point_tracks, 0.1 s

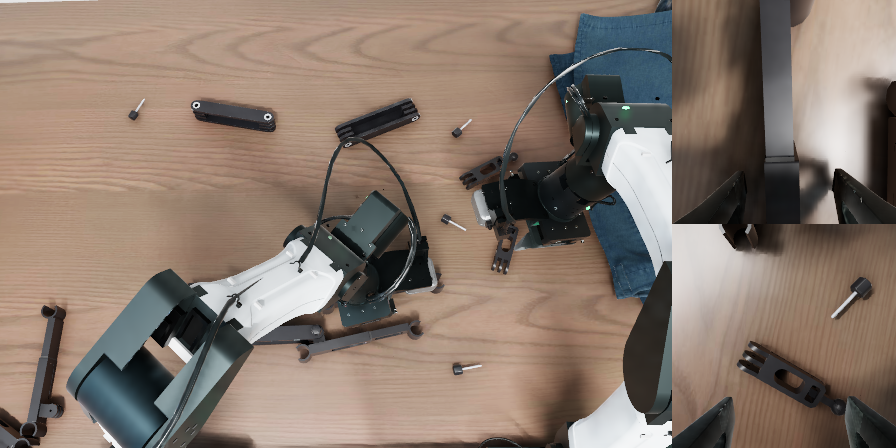R 240 4 858, -31 38 87, -20 -92 33, 52. L 57 100 909, 32 27 91, 20 92 -35, 43. Camera 907, -2 -34 -94
0: (573.8, 187.7, 0.753)
1: (525.0, 252.2, 0.846)
2: (508.9, 202.1, 0.870)
10: (350.3, 277.9, 0.800)
11: (381.3, 316.5, 0.898)
12: (371.4, 273.5, 0.920)

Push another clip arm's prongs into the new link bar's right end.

0: (573.9, 188.0, 0.753)
1: (525.0, 252.5, 0.846)
2: (508.8, 202.2, 0.870)
10: (350.6, 271.2, 0.782)
11: (384.2, 309.2, 0.880)
12: (373.6, 265.0, 0.901)
